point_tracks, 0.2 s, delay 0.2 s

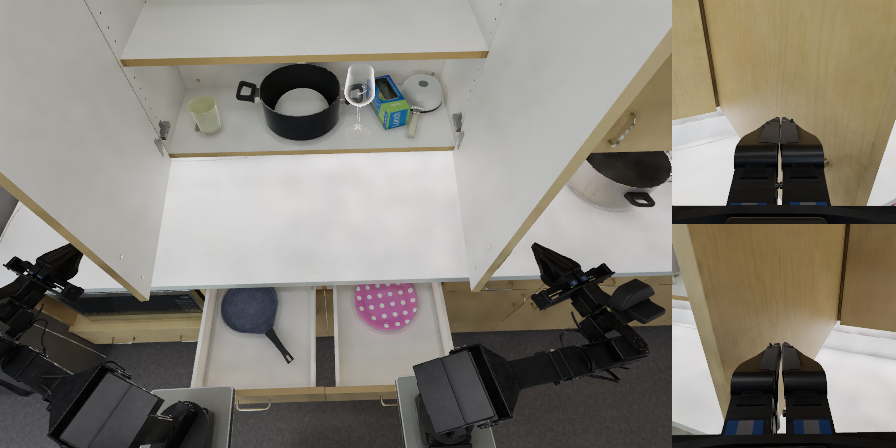R 396 49 744, -39 -77 51, 92 -32 22, 0. L -512 39 759, 41 -77 50, 91 33 -24, 0. Camera 1179, -1 -54 -84
0: (581.0, 301.9, 0.683)
1: (533.1, 250.4, 0.742)
2: (541.3, 247.1, 0.747)
10: (33.2, 294.8, 0.700)
11: (85.2, 245.3, 0.757)
12: (77.7, 241.8, 0.762)

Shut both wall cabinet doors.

0: (575.6, 283.0, 0.698)
1: (525.5, 236.2, 0.755)
2: (533.1, 232.2, 0.759)
10: (35.3, 291.3, 0.702)
11: (87.1, 242.1, 0.757)
12: (79.6, 238.6, 0.762)
